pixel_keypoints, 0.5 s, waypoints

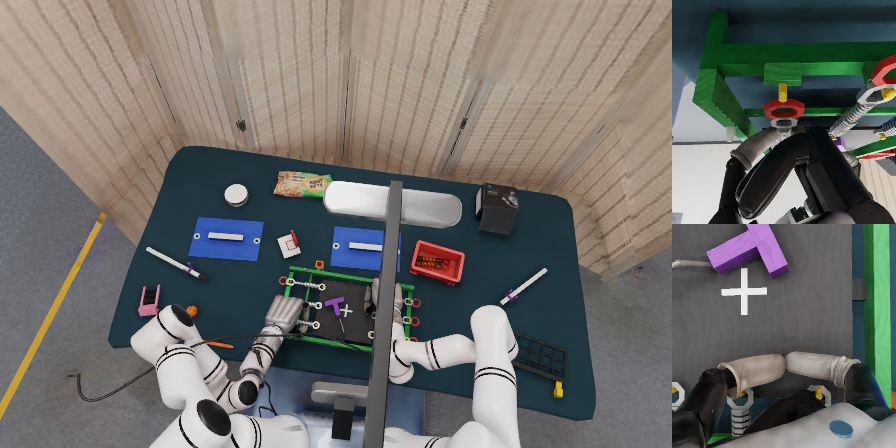R 85 226 1180, -40 45 80, 16 -82 55, 0, tips 15 98 106, 5 108 145, -8 77 94, -25 82 78, -43 75 77. L -83 276 1143, 69 44 58, 17 -88 45, 12, tips 16 97 111, 44 110 139, 34 76 79, 51 74 70, 61 80 51. Camera 1205, 2 -46 -89

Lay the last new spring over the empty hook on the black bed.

R551598502529621503530616499t500500501i500499500 L436628505470643502468654507t500500500i500500500
